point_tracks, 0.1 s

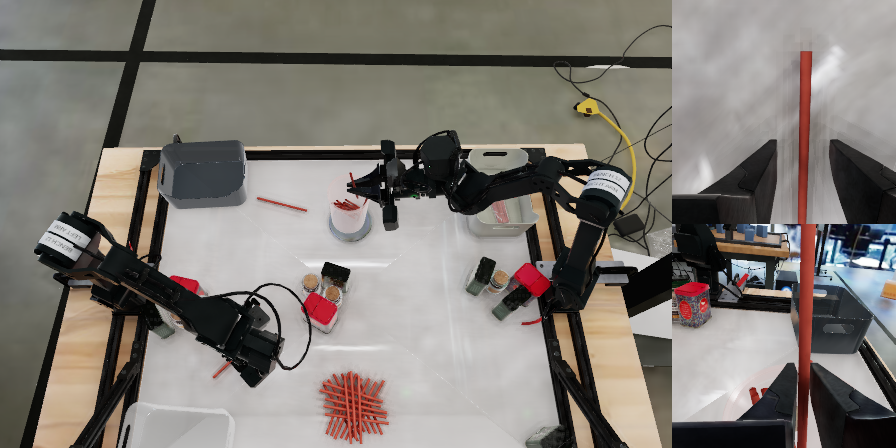R 35 -73 1015, -98 6 18, 1 -94 33, 5. L -198 261 1022, -1 41 91, 70 65 -29, 26. Camera 1049, -1 -42 -91
0: (412.2, 183.8, 0.993)
1: (353.0, 193.8, 1.011)
2: (353.0, 182.4, 1.019)
10: (229.1, 338.9, 0.913)
11: (247.0, 358.9, 1.015)
12: (232.5, 342.7, 1.028)

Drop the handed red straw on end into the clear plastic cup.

0: (412.2, 183.9, 0.994)
1: (353.0, 192.3, 1.013)
2: (353.0, 183.3, 1.019)
10: (228.9, 339.2, 0.914)
11: (246.9, 359.2, 1.016)
12: (232.3, 342.9, 1.029)
